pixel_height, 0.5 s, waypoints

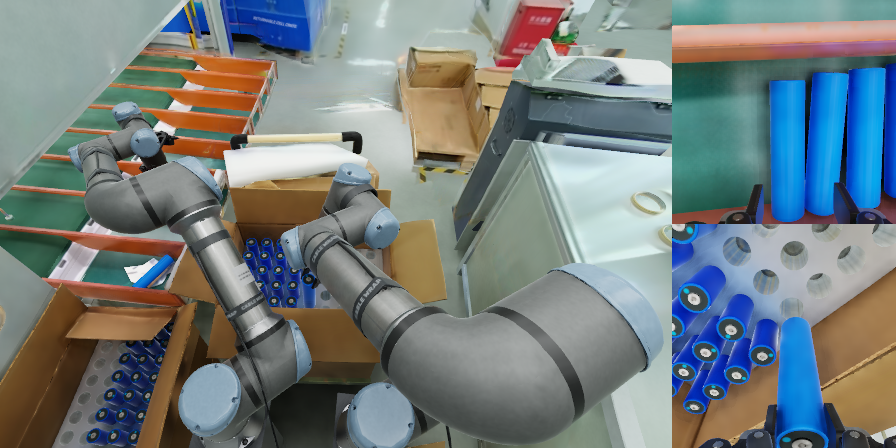R -41 788 438, -31 90 -31, 74 2 -67, 35. L -584 934 903, 9 100 -2, 99 -9 -14, 51. Camera 1063, 2 79 62, 100 -3 0

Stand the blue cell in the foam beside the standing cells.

R310287236500500500465 L169192091497500473499
